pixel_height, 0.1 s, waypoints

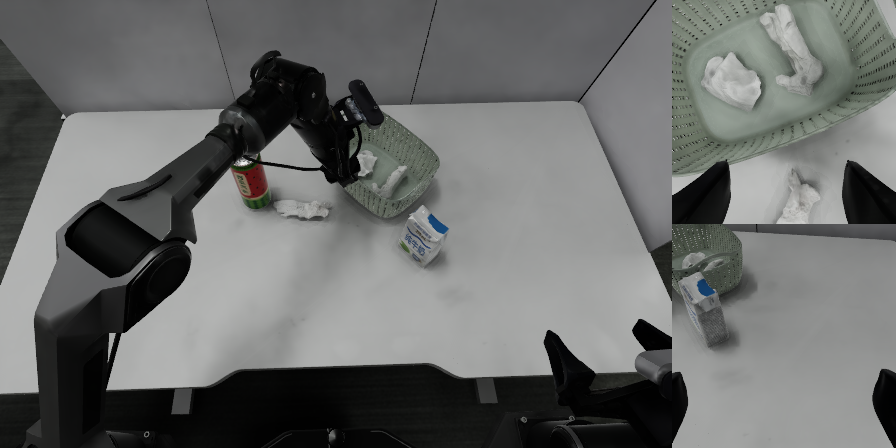R 298 455 98, -8 48 88, 99 -2 10, 99. L 13 536 406, 30 93 21, 35 9 -93, 58. Camera 678, 0 88 47, 100 0 0

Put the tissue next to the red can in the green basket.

R599338222501500500501 L319177121497518512502
